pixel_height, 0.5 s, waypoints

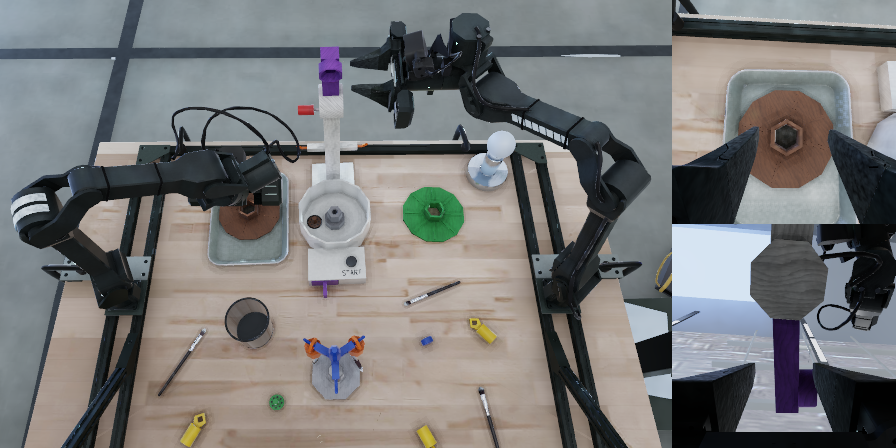R 32 652 585, -100 0 -3, 3 8 -100, 48. L -210 909 501, -2 87 50, 100 1 1, 54. Camera 1020, -1 91 42, 100 1 0

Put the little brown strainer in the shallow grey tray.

R357076368500500500501 L269193112481559521500
